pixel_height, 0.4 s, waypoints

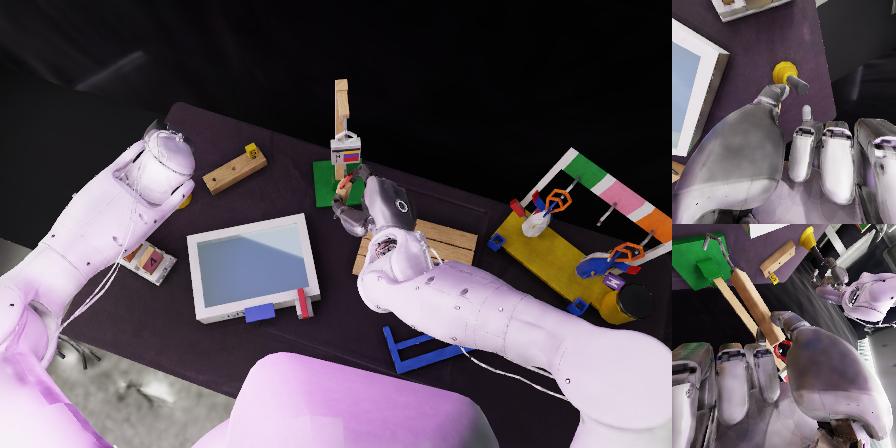R 13 817 353, -56 69 45, -60 3 -80, 16, tips -47 -81 193, -46 -108 194, -27 -77 97, -7 -80 91, 11 -88 81. L -334 905 434, -50 87 -2, -5 0 100, 36, tips -50 72 194, -49 116 195, -27 77 97, -6 80 92, 12 87 83. Camera 1032, 0 94 34, 100 0 0

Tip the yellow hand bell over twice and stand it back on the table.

R342185214500501500484t500500500 L168171126500500500501t500500500i500500500
